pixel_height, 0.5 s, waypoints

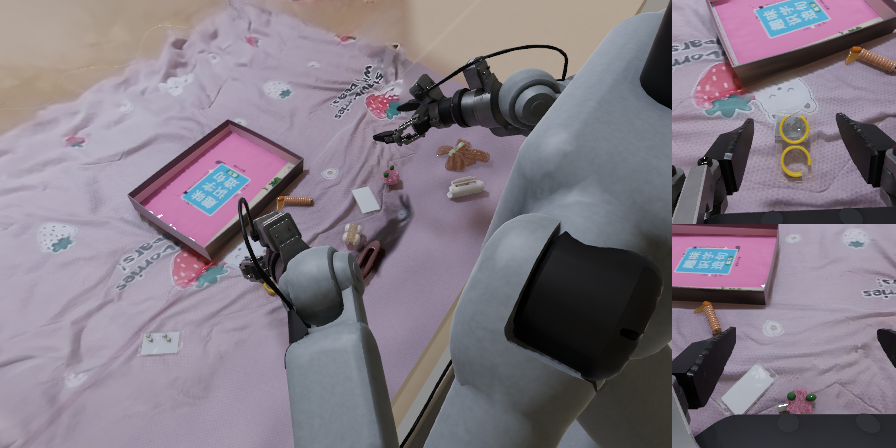R 102 696 798, -70 57 42, 51 -1 86, 100. L -127 743 514, -37 70 62, 84 -4 55, 60. Camera 858, 0 79 61, 100 0 0

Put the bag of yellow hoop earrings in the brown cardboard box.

L265271066452512477499
